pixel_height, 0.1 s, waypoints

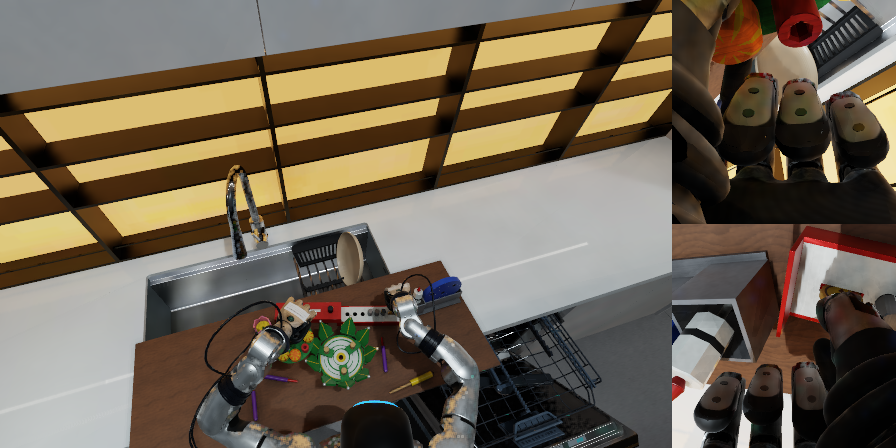R 165 960 456, 0 98 -19, 9 -19 -98, 19, tips 14 -90 143, 11 -120 141, 12 -90 92, 28 -90 92, 44 -95 87. L -90 817 339, -7 100 7, 52 -2 85, 26, tips -7 94 135, -9 132 135, 0 97 84, 14 99 85, 28 102 82. Camera 1038, -1 78 63, 100 1 0

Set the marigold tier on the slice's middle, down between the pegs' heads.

R395307079500500500503t500500500i500500500m500500500 L321329215497518500487t500500500i500500500
